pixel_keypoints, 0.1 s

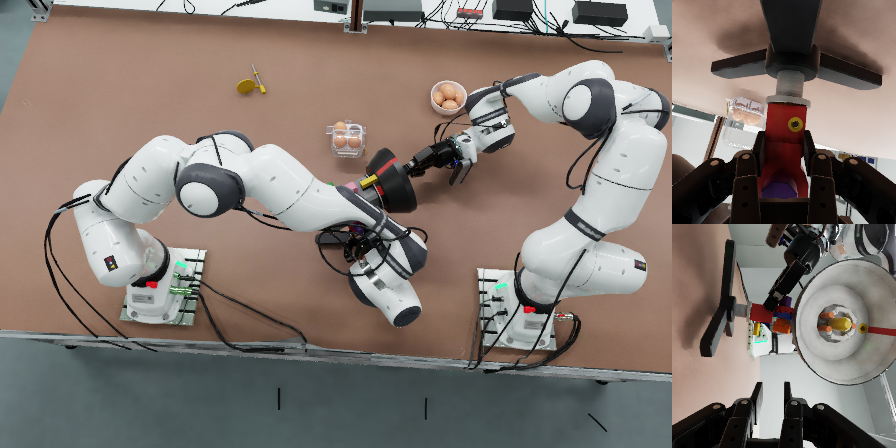R 199 -156 1296, -88 40 -26, 7 -42 -90, 25. L 63 17 1231, -27 -52 81, -87 48 3, 38. Camera 1276, 1 -36 -93

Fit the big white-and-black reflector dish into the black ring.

R601402503567431505570417499 L537538468516506471530493469
